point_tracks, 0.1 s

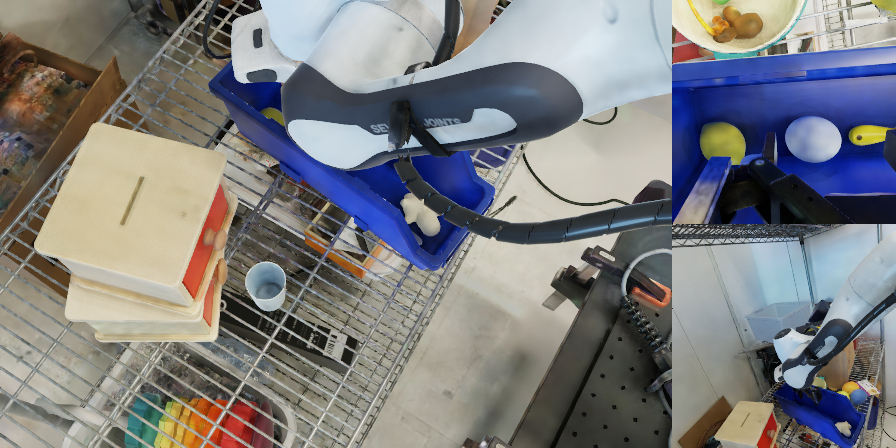R 0 -127 836, 9 29 95, 75 60 -26, 78. Camera 823, 0 -39 -92
0: (325.8, 74.2, 0.722)
1: (307.1, 100.8, 0.849)
2: (366.2, 145.2, 0.823)

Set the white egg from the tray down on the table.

0: (331.7, 75.1, 0.748)
1: (304.0, 111.0, 0.870)
2: (356.4, 158.9, 0.841)
